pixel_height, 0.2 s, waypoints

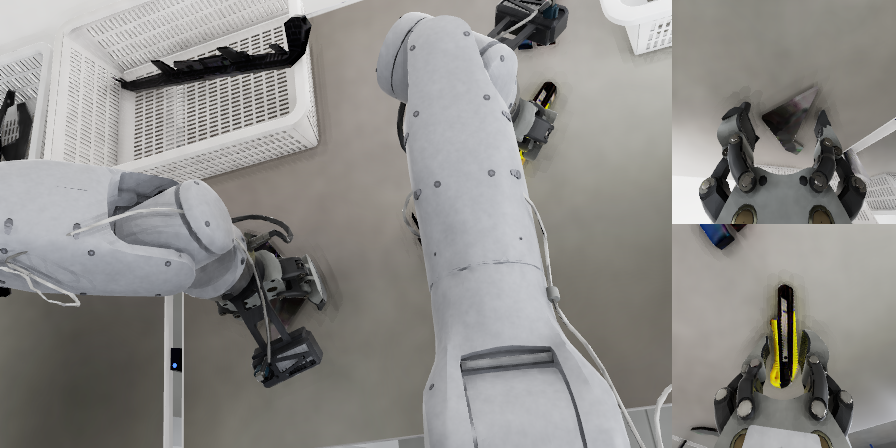R -42 714 386, 17 95 25, 82 0 -57, 42. L -343 718 206, 1 100 -1, -93 1 -36, 81. Camera 727, -34 87 36, 93 36 0

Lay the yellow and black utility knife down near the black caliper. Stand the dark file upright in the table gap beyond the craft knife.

R522130012500500500458 L284301009500501501458
